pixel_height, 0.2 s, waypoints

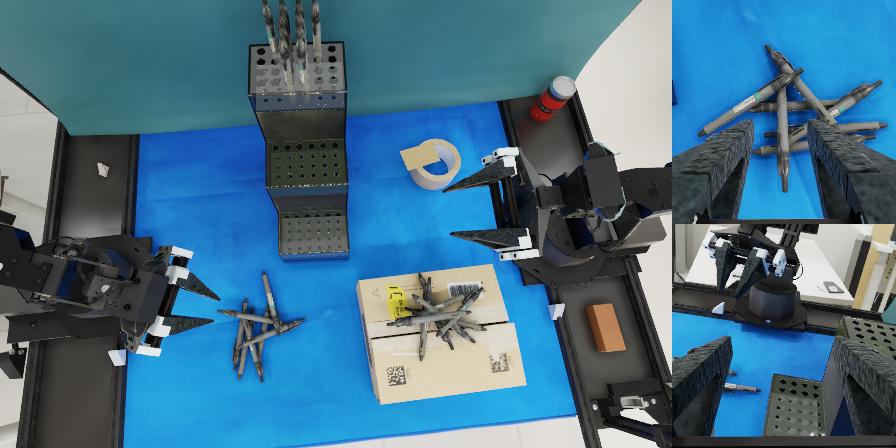R 166 473 162, -98 -11 -14, -13 -16 98, 56. L -200 595 39, 71 68 -15, -21 1 -98, 29. Camera 779, 0 96 29, 100 0 0

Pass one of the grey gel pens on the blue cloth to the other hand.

R458211306500500500500 L206314186500504506499
